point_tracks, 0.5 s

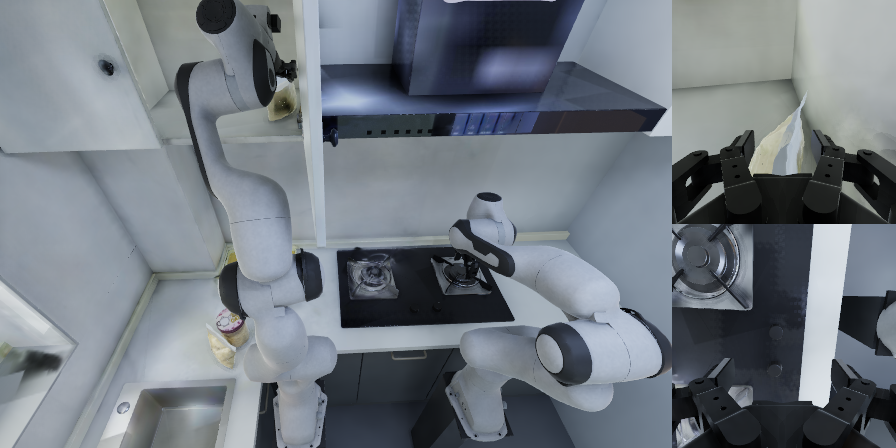R 466 163 1147, 1 75 66, 9 66 -75, 85. L -151 -388 815, 13 -15 98, 99 7 -12, 52. Camera 1193, 0 -73 -68
0: (470.3, 245.3, 1.068)
1: (456.1, 257.6, 1.186)
2: (467.3, 279.2, 1.108)
10: (262.4, 60.1, 0.698)
11: (292.1, 76.9, 0.811)
12: (265.6, 76.6, 0.819)

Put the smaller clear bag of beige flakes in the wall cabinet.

10: (251.3, 63.1, 0.631)
11: (283.4, 81.3, 0.747)
12: (254.2, 80.4, 0.752)
